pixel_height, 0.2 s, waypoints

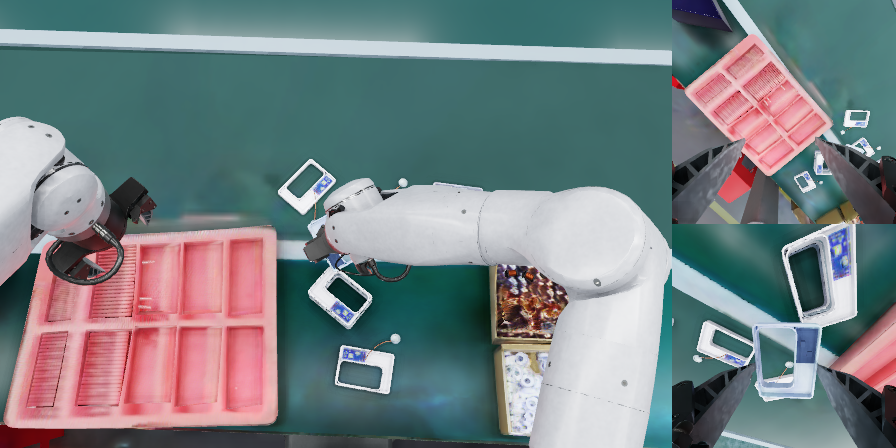R 2 1005 318, -15 97 20, -86 -3 -51, 67. L -286 800 239, 0 100 0, 63 0 78, 82. Camera 1084, 0 95 32, 100 0 0

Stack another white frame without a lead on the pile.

R333278068491465490489 L127248284500500500501
